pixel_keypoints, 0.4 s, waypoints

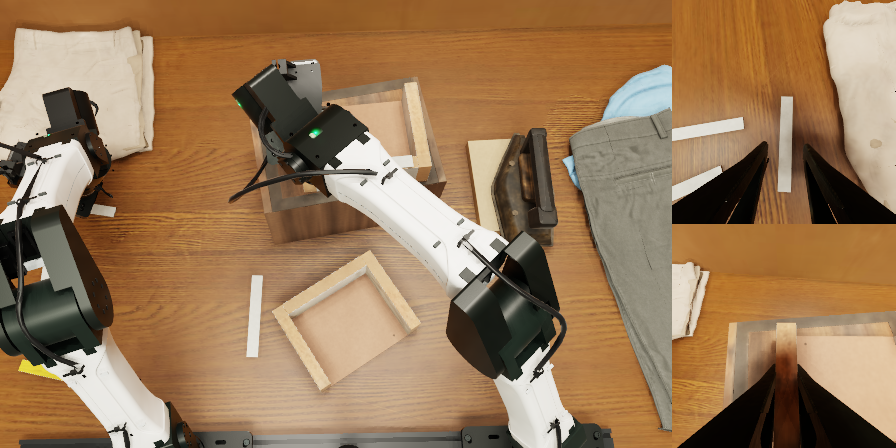R -46 -141 825, -5 -31 95, 100 -10 2, 18. L -439 -47 931, -53 21 82, 17 -92 35, 38. Camera 907, -1 -35 -94

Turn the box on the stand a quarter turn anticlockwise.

R477351404457331413471326415 L254439542247448537236489539
